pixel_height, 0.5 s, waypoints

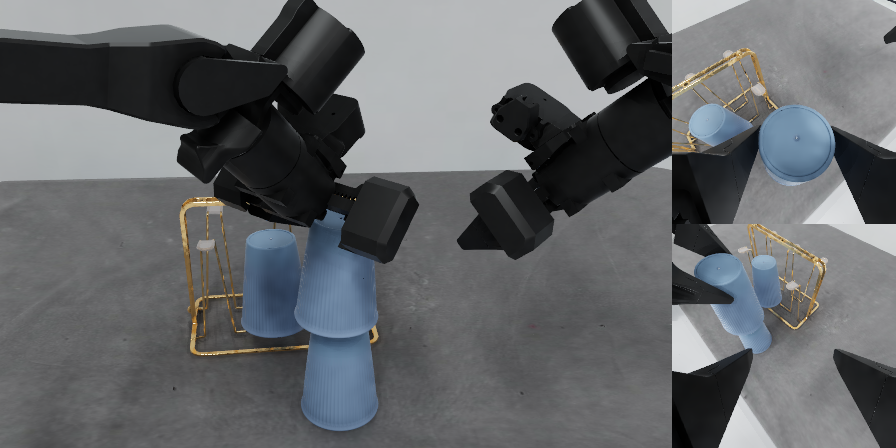R 145 270 532, -53 72 44, 64 1 76, 75. L 5 279 540, 40 72 56, 80 2 -59, 57. Camera 491, 0 45 89, 100 0 0

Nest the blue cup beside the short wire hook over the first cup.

R491225220500500500501 L341227213500499499492
